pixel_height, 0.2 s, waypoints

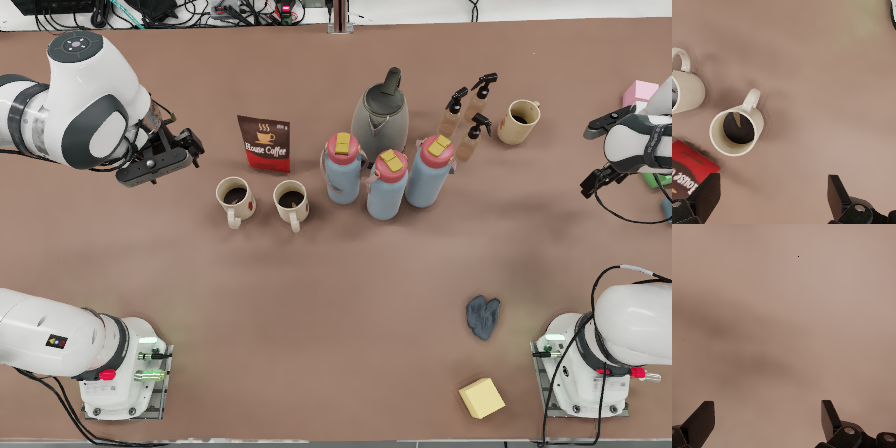R 610 911 438, 4 99 -11, 91 1 42, 86. L -353 772 418, 0 100 1, -92 0 -40, 85. Camera 1036, -2 93 36, 100 2 0

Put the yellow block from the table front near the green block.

R582192131503492500500 L175172263500500500501
